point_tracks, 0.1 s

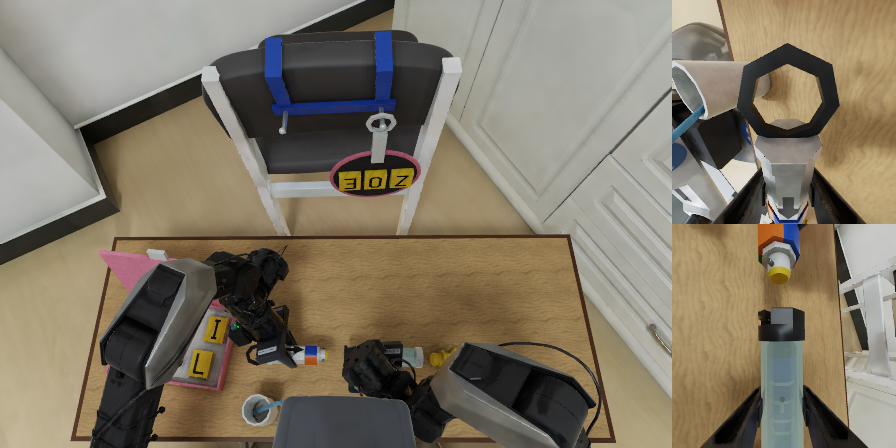R 85 250 864, -4 -12 99, 3 -99 -12, 32. L -82 249 869, 45 70 56, 1 -63 78, 32. Camera 1276, -2 -41 -91
0: (391.2, 387.0, 0.745)
1: (380.3, 369.9, 0.867)
2: (381.5, 343.4, 0.861)
10: (258.6, 318.0, 0.803)
11: (294.0, 343.8, 0.890)
12: (291.7, 367.1, 0.849)

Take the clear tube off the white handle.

0: (391.3, 387.1, 0.745)
1: (380.5, 365.7, 0.866)
2: (381.3, 347.6, 0.862)
10: (251.9, 323.8, 0.799)
11: (288.8, 343.0, 0.892)
12: (287.2, 361.4, 0.867)
